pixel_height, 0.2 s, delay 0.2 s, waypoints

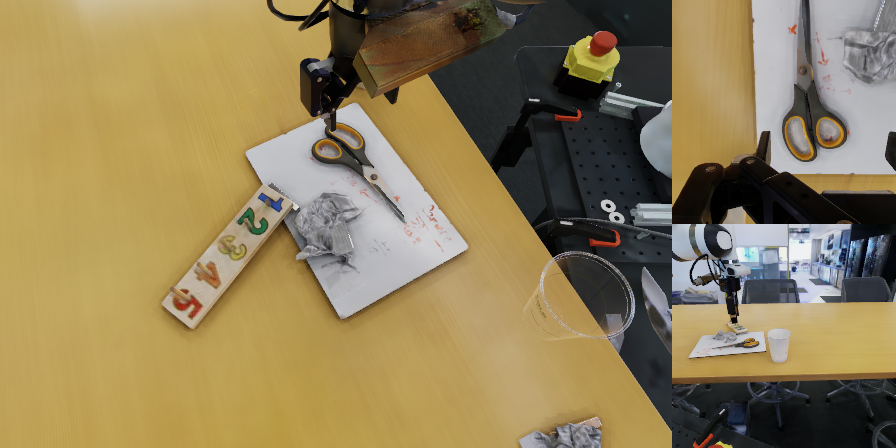R 27 413 366, -1 100 1, -87 0 -50, 83. Camera 544, -1 89 45, 100 1 0

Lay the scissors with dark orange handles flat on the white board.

R369108144498499498504
